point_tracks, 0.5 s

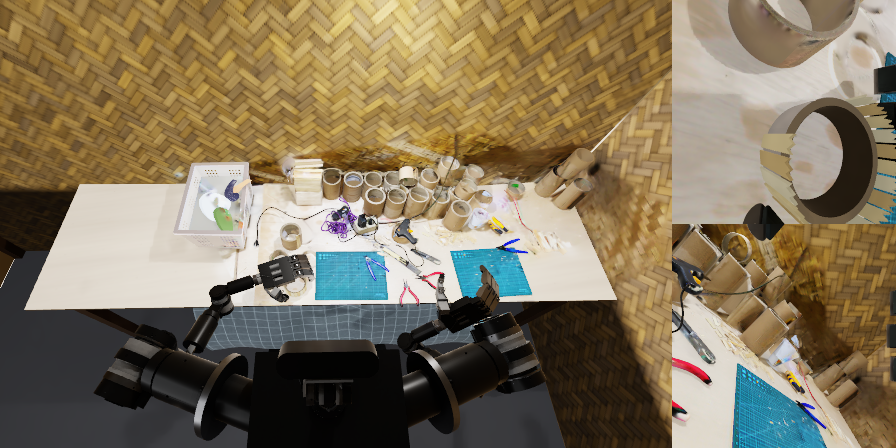R 440 201 1248, -2 -61 79, -100 3 -1, 114, tips -112 -40 144, -162 -174 130, -136 -195 131, -109 -214 123. L -179 264 1409, -2 51 86, 51 -73 45, 100, tips -109 49 141, -149 161 135, -123 181 135, -97 200 126. Camera 1378, 2 -51 -86
0: (467.0, 305.0, 1.153)
1: (474.4, 278.4, 1.249)
2: (438.0, 279.4, 1.247)
3: (-0.112, -0.040, 0.144)
4: (-0.162, -0.174, 0.130)
5: (-0.136, -0.195, 0.131)
6: (-0.109, -0.214, 0.123)
10: (290.0, 277.1, 1.305)
11: (300.8, 276.3, 1.435)
12: (284.3, 299.9, 1.382)
13: (-0.109, 0.049, 0.141)
14: (-0.149, 0.161, 0.135)
15: (-0.123, 0.181, 0.135)
16: (-0.097, 0.200, 0.126)

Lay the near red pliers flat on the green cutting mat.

0: (465.3, 304.6, 1.155)
1: (472.5, 279.0, 1.254)
2: (436.2, 280.0, 1.252)
4: (-0.161, -0.173, 0.131)
10: (289.2, 276.4, 1.300)
11: (300.5, 275.3, 1.431)
12: (283.2, 300.0, 1.375)
13: (-0.109, 0.048, 0.142)
14: (-0.153, 0.166, 0.133)
15: (-0.127, 0.186, 0.133)
16: (-0.101, 0.205, 0.124)
